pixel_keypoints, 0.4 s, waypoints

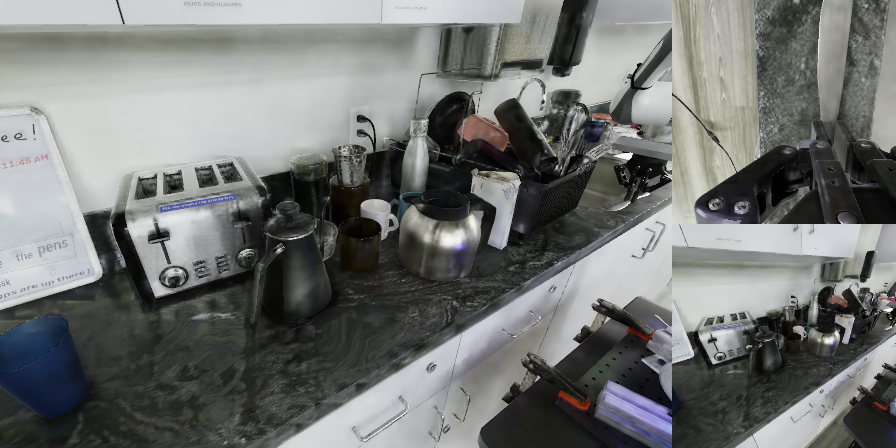R 857 -77 940, 2 87 49, -51 -41 75, 11. Camera 583, -3 -87 -50

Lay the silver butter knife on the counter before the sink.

R812401500804465491783456509
